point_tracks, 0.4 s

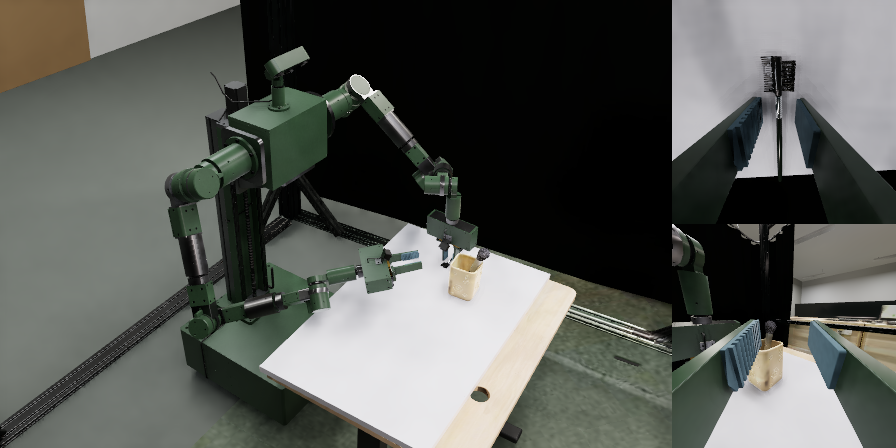R 221 101 1826, 98 -20 -2, 9 55 -83, 43. L 364 108 2090, 7 78 63, -77 -36 52, 30. Base. Head 0 49. Camera 1285, 0 -83 -56
0: (373.2, 268.7, 1.829)
1: (413.4, 253.5, 1.853)
2: (417.8, 267.2, 1.800)
10: (451.9, 228.9, 2.015)
11: (443.5, 255.0, 2.103)
12: (457.0, 261.0, 2.077)
base: (0.000, 0.000, 0.000)
head: (0.000, 0.850)

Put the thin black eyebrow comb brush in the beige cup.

0: (373.3, 268.7, 1.829)
1: (413.5, 253.5, 1.853)
2: (417.8, 267.2, 1.800)
10: (451.9, 229.8, 2.018)
11: (443.9, 255.9, 2.106)
12: (456.9, 261.7, 2.081)
base: (0.000, 0.000, 0.001)
head: (0.000, 0.847)
